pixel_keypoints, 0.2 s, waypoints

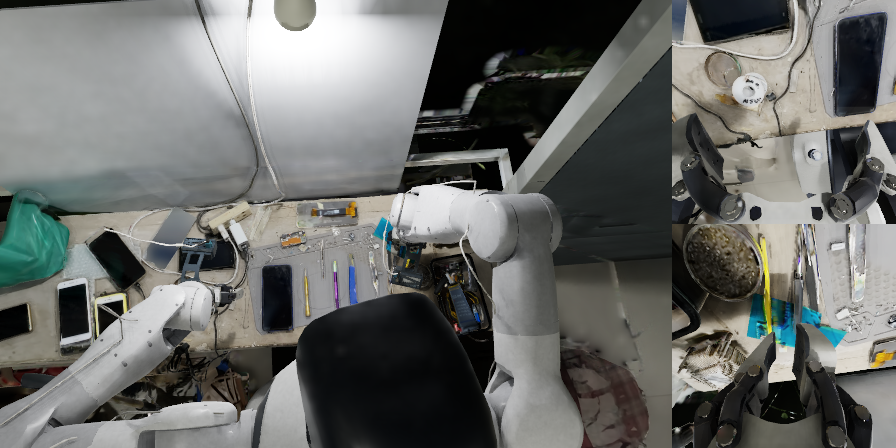R 169 58 1361, 0 33 94, -98 -20 7, 15. L -274 148 1233, 3 -2 100, 100 6 -3, 126. Camera 1364, -1 -32 -95

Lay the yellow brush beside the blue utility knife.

R578508501577533501566530500 L364611500412601500345596500
